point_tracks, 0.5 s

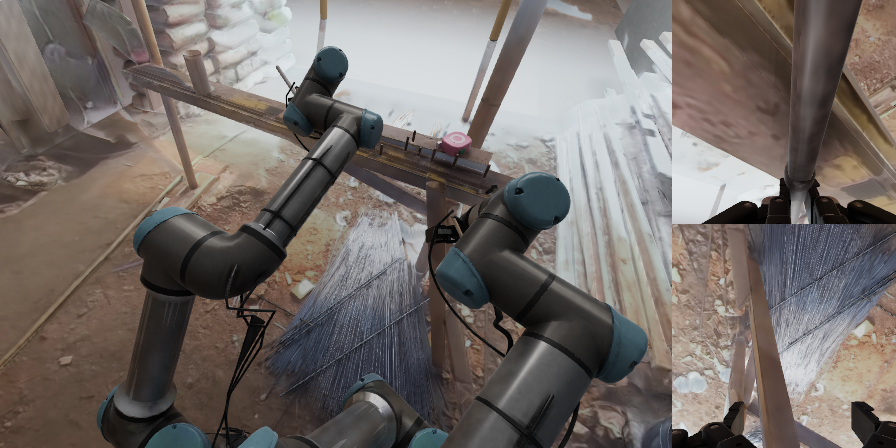R 258 36 723, -1 22 98, -100 0 -1, 87. L -93 -356 1013, -28 -3 96, -93 25 -26, 15. Camera 1284, 2 -67 -74
0: (476.8, 229.5, 0.606)
1: (477.8, 240.5, 0.724)
2: (429.1, 240.4, 0.723)
10: (314.1, 94.5, 0.897)
11: (300.3, 109.0, 1.008)
12: (311.3, 107.2, 1.017)

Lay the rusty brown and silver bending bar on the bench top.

0: (476.8, 229.5, 0.606)
1: (477.9, 240.5, 0.724)
2: (429.1, 240.4, 0.723)
10: (314.2, 98.8, 0.905)
11: (302.4, 112.3, 1.018)
12: (309.6, 111.1, 1.024)
